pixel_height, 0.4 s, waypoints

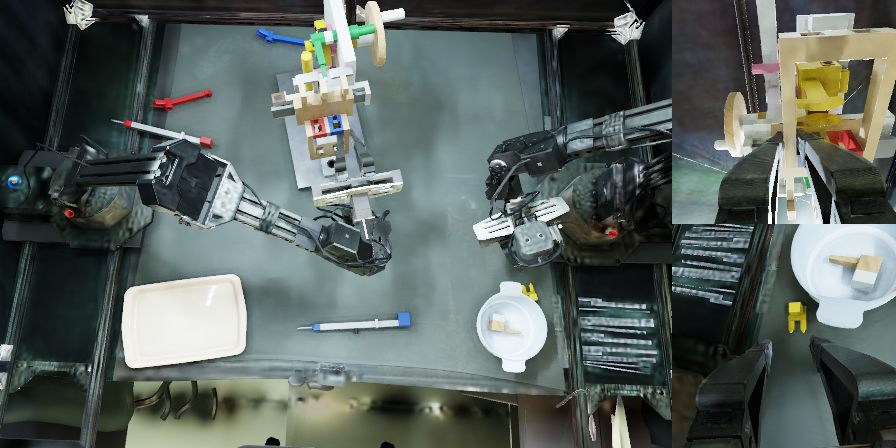R 335 894 180, 38 68 -63, -92 28 -26, 29. L 12 806 384, -19 -1 98, -98 0 -19, 9. Camera 972, -1 96 27, 100 1 0

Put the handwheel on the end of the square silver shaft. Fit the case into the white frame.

R530263078500500500501 L355134166499500499491
